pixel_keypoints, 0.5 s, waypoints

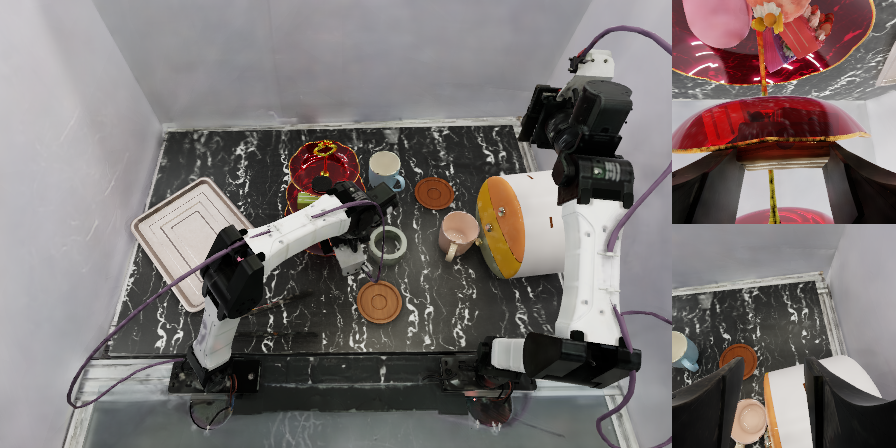R 380 -194 745, 13 -65 74, 99 10 -9, 48. L -18 -23 959, -24 7 97, -91 32 -25, 55. Camera 965, -3 -50 -86

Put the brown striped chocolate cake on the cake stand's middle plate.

R723394500687341500722346500 L505475496486486502499479491
